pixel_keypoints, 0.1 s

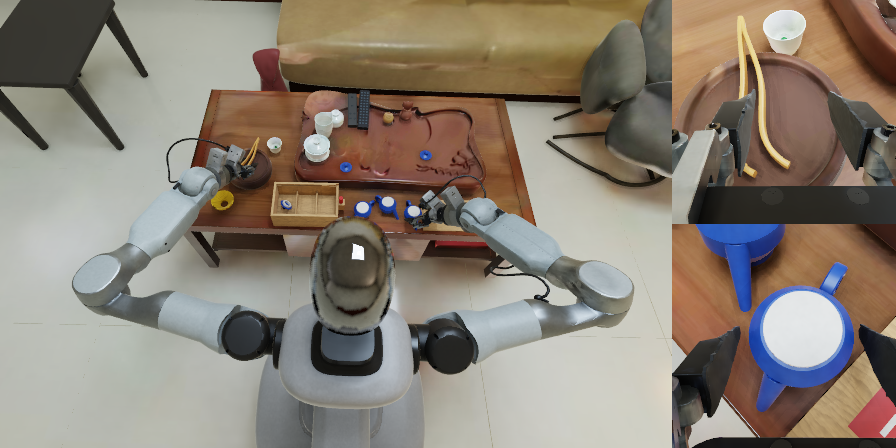R 272 -38 1316, -45 -4 89, 72 -60 33, 74. L -299 -218 1304, 28 -36 89, 89 44 -10, 46. Camera 1176, 1 -47 -88

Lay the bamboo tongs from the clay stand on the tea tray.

R600485502567497500586471503 L394414504421410504402398506
